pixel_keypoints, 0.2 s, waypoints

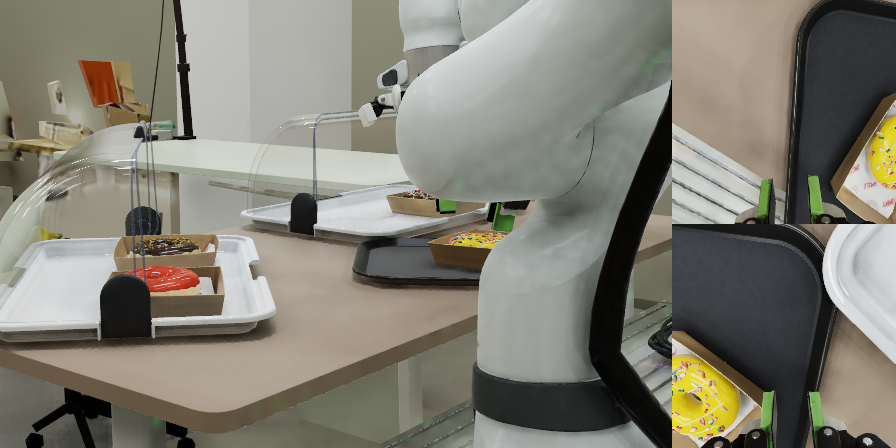R 159 -30 1501, 8 100 3, -9 -2 100, 27. L 195 -9 1226, -13 87 47, -6 -48 88, 28. Camera 299, 0 -98 -17

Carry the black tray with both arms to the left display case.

R581361527592477517590482519 L723354508694479506710505511
